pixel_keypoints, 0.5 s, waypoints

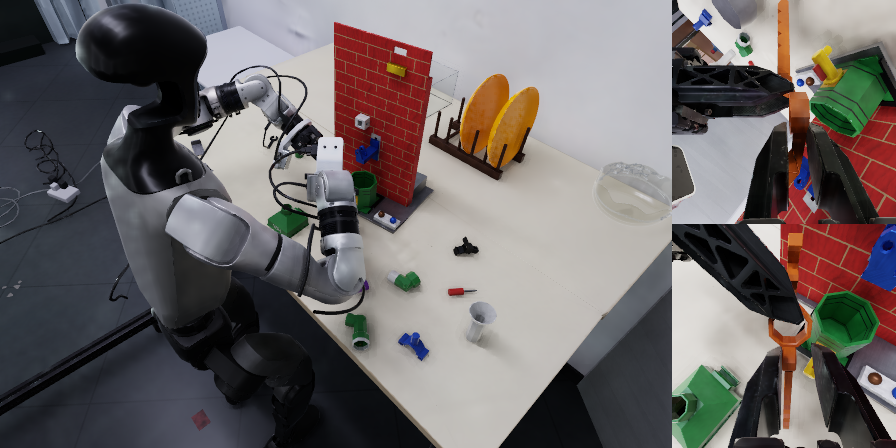R -4 -84 901, 10 -13 99, 100 4 -9, 19. L -10 -115 912, 68 73 2, 10 -12 99, 11. Camera 683, 0 -70 -72

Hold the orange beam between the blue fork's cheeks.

R491444498490441498505442499 L456355499497416492495416504
